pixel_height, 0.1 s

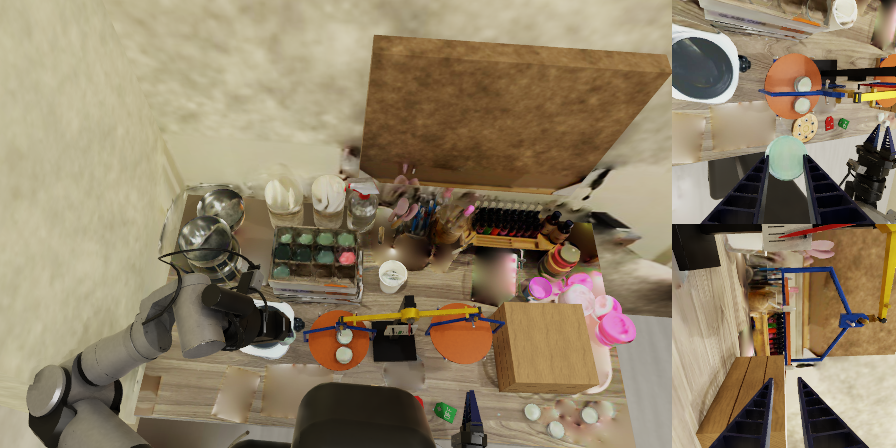R 330 1174 201, 5 0 100, 0 -100 0, 24. L -82 1015 290, 42 89 18, 90 -43 1, 32. Camera 1301, 2 88 48, 100 -2 0

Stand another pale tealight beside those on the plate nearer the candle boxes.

R469395128500500500501 L295337295497502501489
